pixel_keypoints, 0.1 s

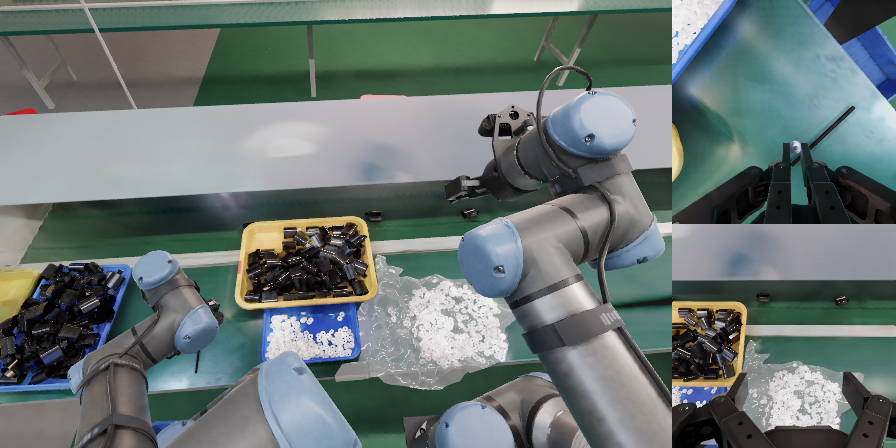R 268 -52 685, -5 18 98, 100 -7 6, 88. L -330 274 887, 1 63 78, -64 60 -48, 12. Camera 908, -1 -64 -77

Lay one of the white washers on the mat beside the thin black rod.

R669431500 L334658494348693495355681493
